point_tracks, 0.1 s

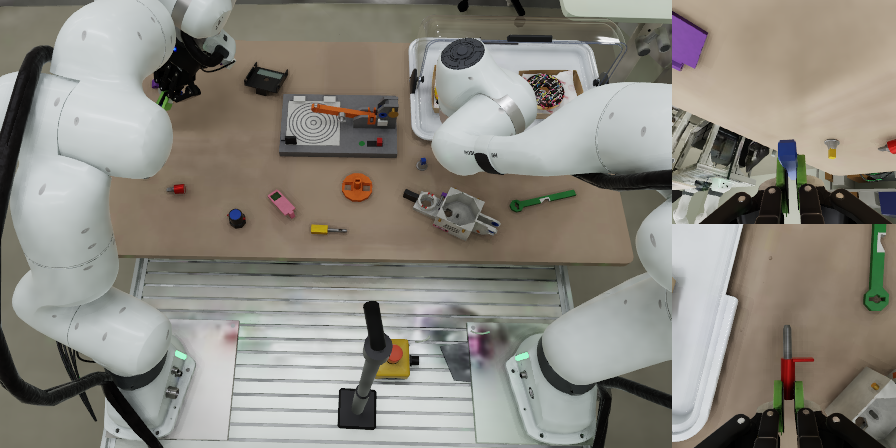R 279 -140 1146, 23 38 90, 26 86 -43, 12. L -381 -269 1178, -51 64 57, 71 69 -15, 12. Camera 1051, 0 -42 -91
0: (464.1, 129.5, 1.039)
1: (462.3, 153.3, 1.153)
2: (467.9, 165.5, 1.139)
10: (183.6, 58.4, 1.110)
11: (169.4, 107.5, 1.175)
12: (159.9, 98.0, 1.180)

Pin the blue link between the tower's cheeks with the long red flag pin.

0: (453.1, 127.8, 1.026)
1: (451.0, 153.7, 1.139)
2: (455.5, 160.9, 1.131)
10: (185.5, 48.2, 1.078)
11: (173.2, 98.0, 1.150)
12: (166.0, 92.5, 1.151)
